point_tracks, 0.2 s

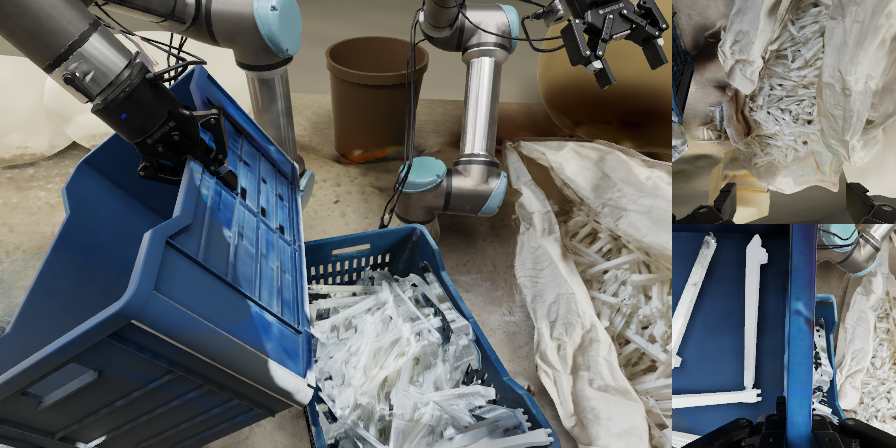R -146 -53 573, 55 57 61, 83 -48 -29, 14. L 429 -211 630, 37 92 -7, 92 -36 17, 88. Camera 850, 0 -75 -66
0: (149.8, 116.9, 0.499)
1: (214.1, 190.0, 0.578)
2: (233.7, 176.8, 0.568)
10: (600.2, 2.5, 0.639)
11: (664.8, 65.8, 0.639)
12: (604.7, 88.3, 0.621)

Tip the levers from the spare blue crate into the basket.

0: (182.4, 42.4, 0.467)
1: (267.2, 114.0, 0.536)
2: (277.5, 102.1, 0.528)
10: (600.3, 2.4, 0.639)
11: (664.9, 65.7, 0.639)
12: (604.8, 88.1, 0.621)
